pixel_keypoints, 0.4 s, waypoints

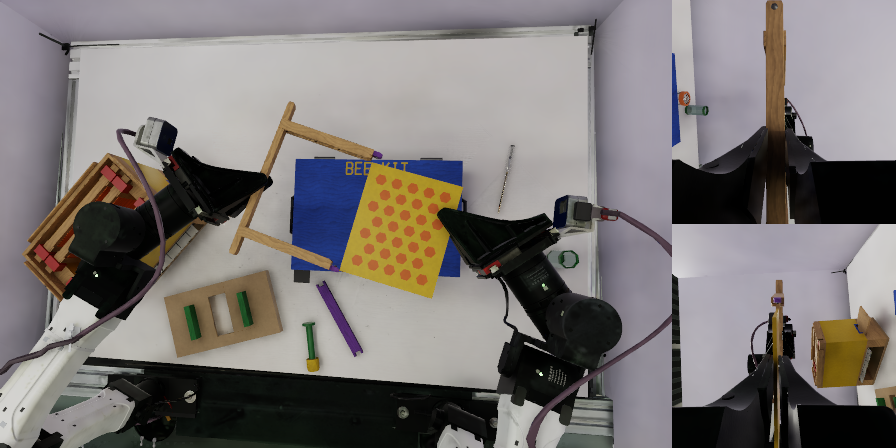R 148 -10 548, -54 -83 14, 9 11 99, 3. L -105 -61 577, 81 -59 -1, -10 -12 -99, 14. Camera 896, -13 -5 -99

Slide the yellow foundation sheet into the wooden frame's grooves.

R666618499616490504614492496 L350512499419430511424434488
